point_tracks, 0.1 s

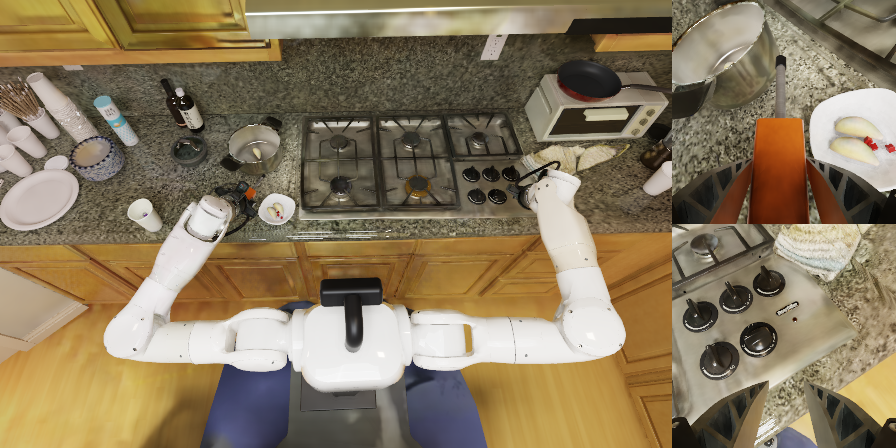R 592 -78 1101, 28 -5 96, 87 44 -23, 28. L -304 -89 1173, 11 -25 96, 83 56 5, 35. Camera 1092, -2 -49 -87
0: (533.3, 198.7, 0.986)
1: (515.8, 196.3, 1.106)
2: (530.9, 202.7, 1.095)
10: (231.8, 204.5, 1.058)
11: (252.7, 202.1, 1.175)
12: (239.1, 192.9, 1.172)

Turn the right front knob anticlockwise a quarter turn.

0: (533.9, 199.2, 0.983)
1: (516.6, 197.1, 1.104)
2: (532.2, 203.4, 1.092)
10: (222.9, 205.9, 1.068)
11: (240.1, 201.6, 1.187)
12: (228.7, 197.6, 1.184)
